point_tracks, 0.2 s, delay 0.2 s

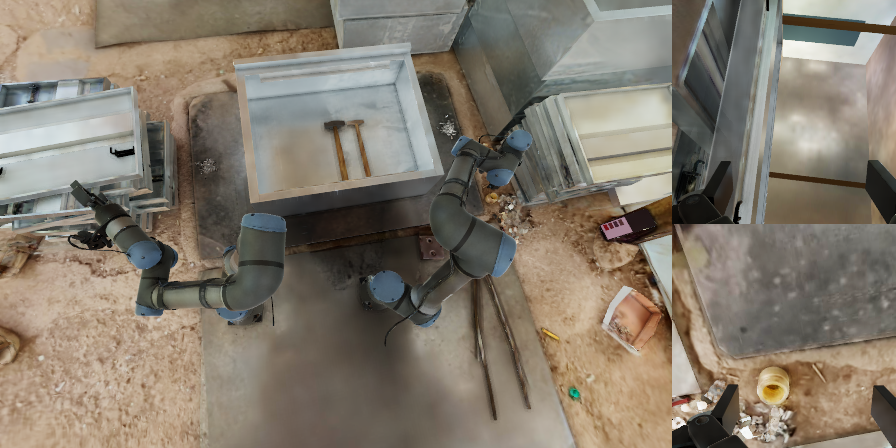R 659 -200 1369, 9 28 95, 0 -96 29, 88. L -747 -105 945, -73 -64 23, -6 -28 -96, 88. Camera 1374, 5 -31 -95
0: (498.7, 165.1, 1.254)
1: (489.3, 189.3, 1.354)
2: (486.0, 166.6, 1.384)
10: (109.3, 214.1, 0.917)
11: (71.0, 181.6, 0.893)
12: (100.5, 195.3, 0.996)

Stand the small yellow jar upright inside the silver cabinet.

0: (506.5, 179.5, 1.317)
1: (500.0, 201.0, 1.416)
2: (491.7, 179.6, 1.447)
